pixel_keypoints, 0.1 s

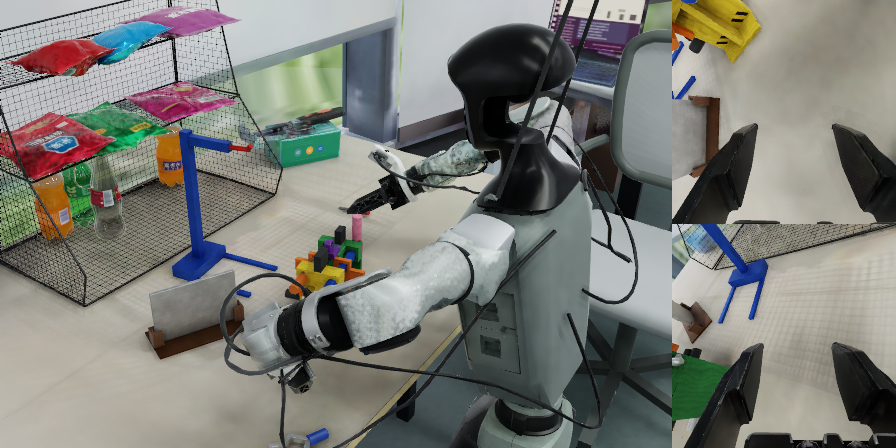R 39 -25 1337, -86 42 28, 26 -9 96, 54. L -56 193 986, 8 41 91, 51 77 -39, 57. Camera 710, 0 -87 -49

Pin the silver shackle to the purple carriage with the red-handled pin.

R582424511520473525537466524 L439682480476773466444701479
